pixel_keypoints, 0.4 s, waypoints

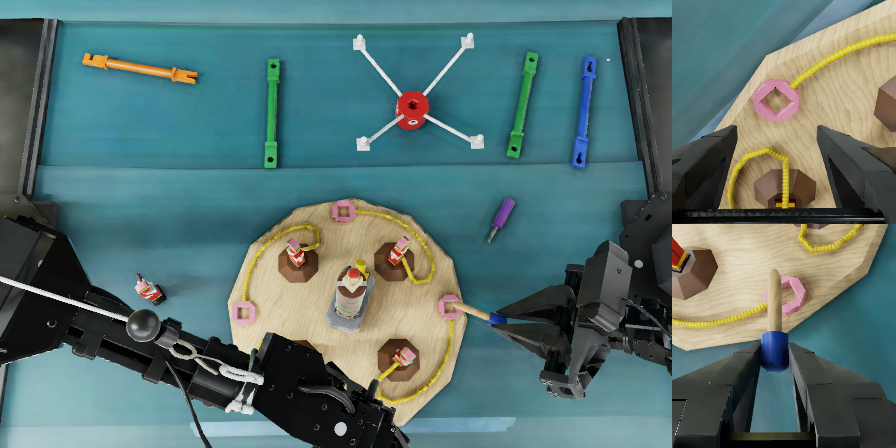R 205 119 722, -79 -2 61, 39 -79 47, 15. L 17 227 685, -1 27 96, -72 -67 18, 46. Camera 775, 1 -28 -96

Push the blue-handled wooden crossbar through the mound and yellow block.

R716620514613641493615623490 L519800500495762499534821501
